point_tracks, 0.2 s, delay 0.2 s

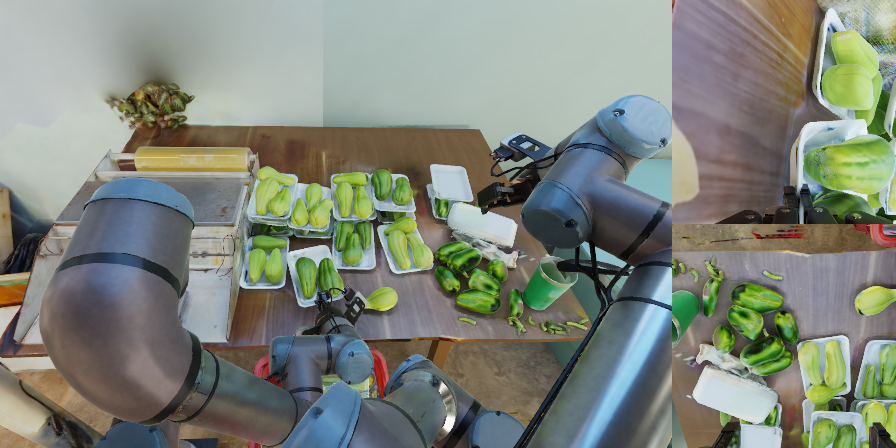R 336 -30 706, -4 27 96, -100 -3 -4, 88. L -43 216 962, -25 -16 95, -14 -97 -20, 4. Camera 898, 3 -69 -72
0: (540.7, 186.6, 0.591)
1: (530.9, 209.9, 0.708)
2: (478.1, 208.4, 0.704)
10: (330.9, 322.3, 0.848)
11: (319.7, 299.3, 0.960)
12: (321.0, 307.5, 0.965)

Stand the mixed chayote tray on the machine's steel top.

10: (332.3, 320.6, 0.830)
11: (320.7, 296.3, 0.941)
12: (321.9, 303.3, 0.945)
